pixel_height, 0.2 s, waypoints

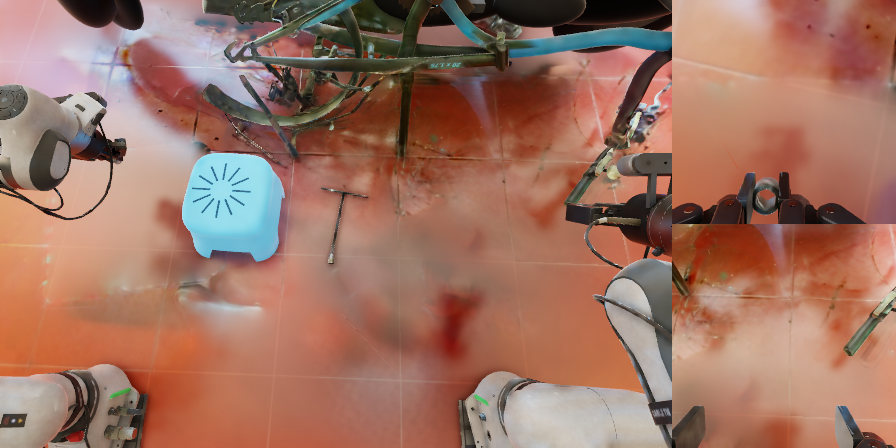R 448 651 254, 1 88 47, 100 0 -1, 89. L -570 890 493, -4 97 24, 99 0 17, 20. Camera 1034, -1 94 33, 100 1 0

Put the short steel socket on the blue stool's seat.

L126154180500507500480
